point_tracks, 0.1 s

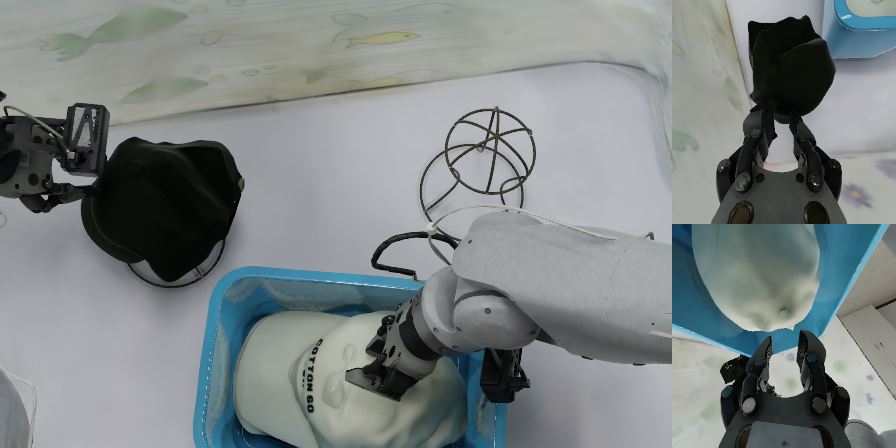R 37 153 1044, -43 42 80, -21 81 -54, 35. L -267 -48 1085, 59 15 79, -6 99 -15, 16. Camera 1269, 0 -26 -96
0: (428.6, 330.6, 0.948)
1: (376.4, 346.2, 1.059)
2: (366.3, 392.8, 1.029)
10: (-2.6, 157.1, 0.990)
11: (90.0, 195.8, 1.082)
12: (93.2, 163.6, 1.088)

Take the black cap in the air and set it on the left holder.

0: (428.5, 330.6, 0.948)
1: (376.5, 345.6, 1.059)
2: (366.1, 393.4, 1.029)
10: (-2.3, 157.8, 0.991)
11: (90.3, 190.2, 1.085)
12: (92.2, 172.3, 1.088)
